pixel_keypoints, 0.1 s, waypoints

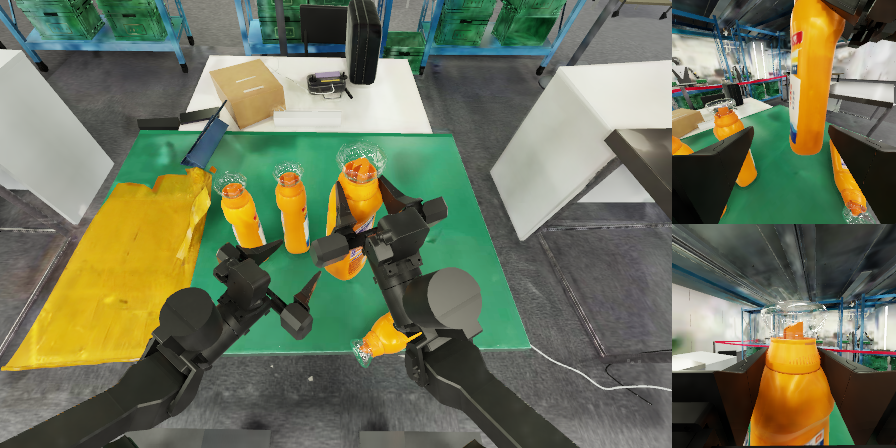R 30 -55 419, -37 -90 23, 92 -31 25, 51. L -67 62 510, 63 -57 52, 76 56 -32, 86. Camera 762, 3 -57 -82

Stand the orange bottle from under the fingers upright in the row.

R557561501512446513531437489 L414657530493612518447551524
